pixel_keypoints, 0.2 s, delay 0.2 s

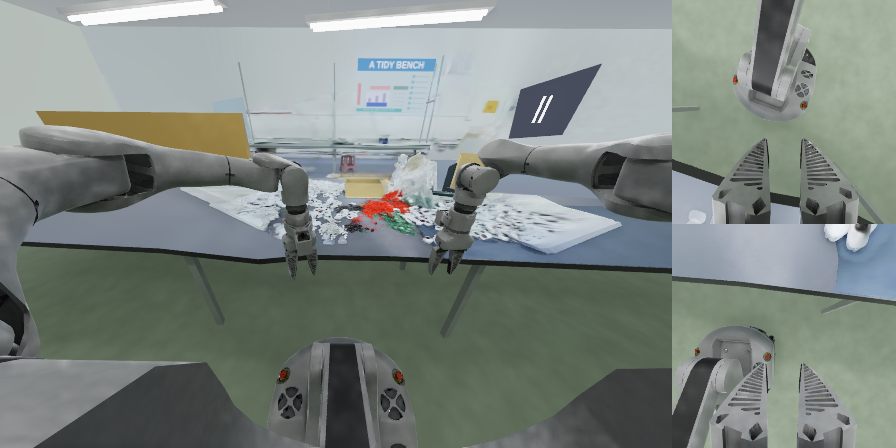R 374 166 688, -1 87 49, 100 -2 6, 59. L -112 169 664, -1 87 50, -94 16 -29, 59. Base. Camera 561, 1 -87 -50

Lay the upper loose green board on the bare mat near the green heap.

R614528500592570500615568500 L465531500454578498480569502 B519498507
